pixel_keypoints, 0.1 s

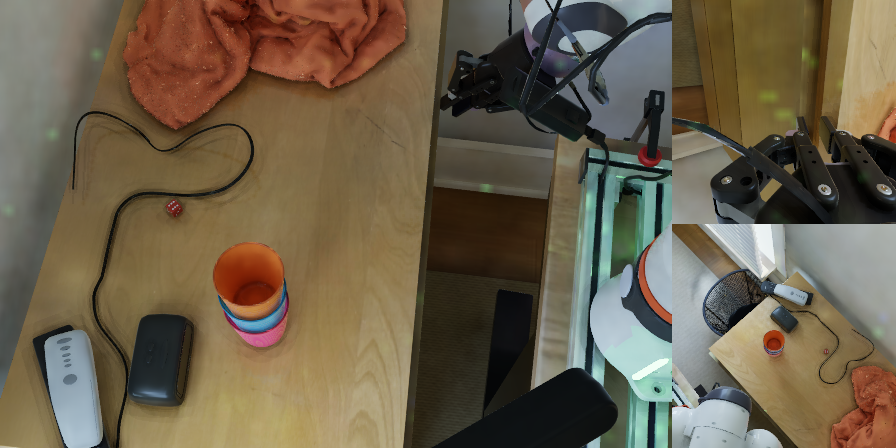R 169 -172 1169, -58 31 75, -81 -34 -48, 20. Camera 967, 0 -44 -90

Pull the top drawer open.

R684265503634330505611311504
